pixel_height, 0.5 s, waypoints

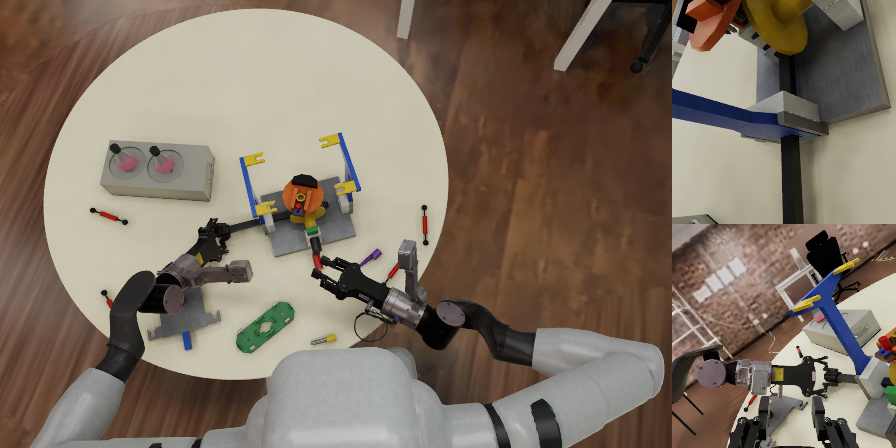R -40 983 251, -89 -4 45, 35 56 75, 36. L -289 1146 381, 32 61 73, 19 71 -68, 25. Camera 1176, -2 94 33, 100 2 0

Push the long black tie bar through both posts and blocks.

R324269193500500500501 L227232030500501500475
